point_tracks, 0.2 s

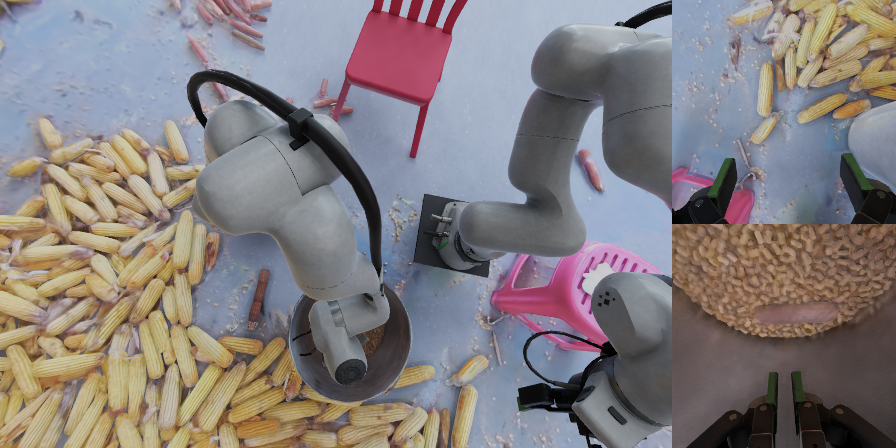R -36 254 976, -19 -16 97, -69 72 -2, 16. L 389 347 583, -10 61 78, -98 -20 3, 91. Camera 1145, 0 -20 -98
0: (331.3, 323.2, 0.860)
1: (328.4, 301.2, 0.977)
2: (320.3, 309.6, 0.976)
10: (592.8, 399.0, 0.489)
11: (515.1, 403.8, 0.585)
12: (574.4, 417.0, 0.581)

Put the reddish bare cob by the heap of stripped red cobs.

0: (329.0, 322.7, 0.886)
1: (327.7, 301.2, 1.003)
2: (319.4, 309.2, 1.002)
